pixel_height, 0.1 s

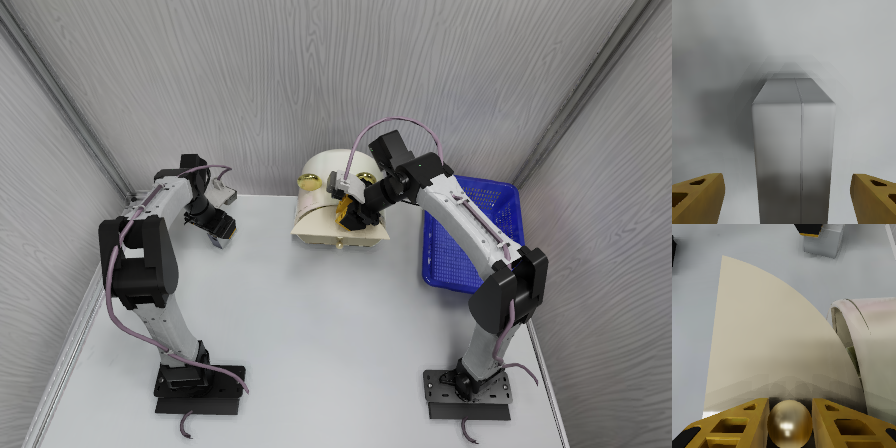R 28 680 422, -71 71 -2, 6 9 99, 21. L -307 857 491, 6 99 12, 90 0 -44, 65. Camera 930, 2 86 51, 100 -3 0

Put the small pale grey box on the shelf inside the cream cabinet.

R341216250500500500494 L217229064499500501499
